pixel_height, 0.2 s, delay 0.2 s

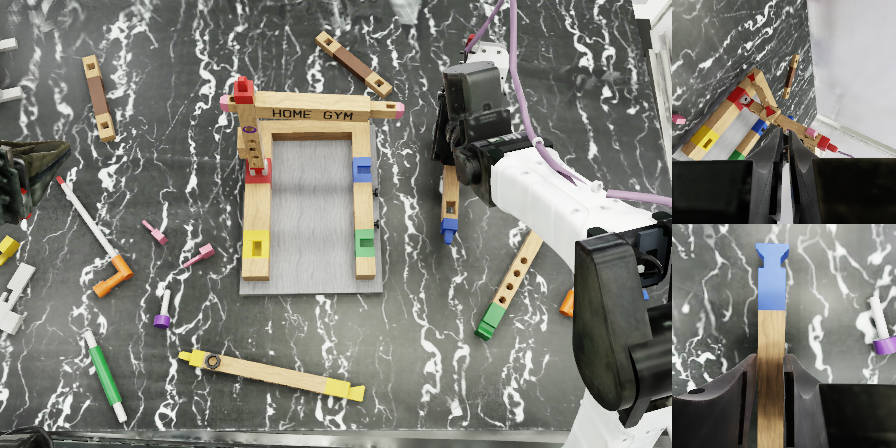R 185 762 408, 8 74 67, 99 -1 -11, 20. L -284 547 280, 13 57 81, 15 -82 56, 0. Camera 803, 2 94 34, 100 -2 0

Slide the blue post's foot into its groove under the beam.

R452126095489512534487 L050148256500500500500
